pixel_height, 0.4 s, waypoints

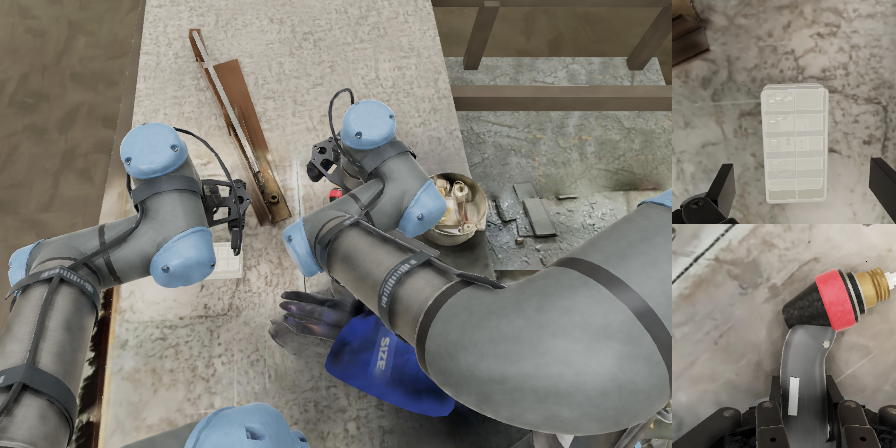R 50 923 447, 0 100 0, 56 0 83, 29. L -220 858 361, 0 100 0, 5 0 -100, 87. Camera 944, 0 90 43, 100 -1 0

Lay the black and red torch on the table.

R360215044500500500471 L206248086500501501499
